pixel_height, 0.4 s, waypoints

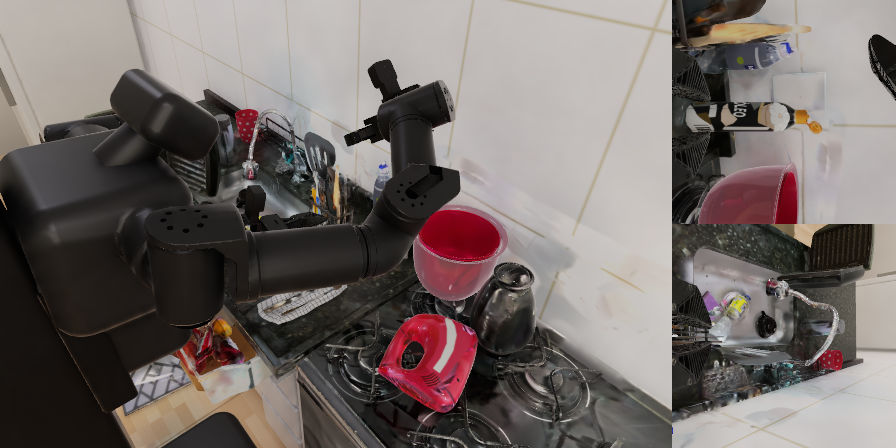R 35 541 1036, -51 57 64, 79 1 62, 13. L -26 706 907, 88 16 45, 46 0 -89, 28. Camera 890, 0 61 79, 100 1 0

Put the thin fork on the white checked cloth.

R356165283500500500500 L327224184500500500501
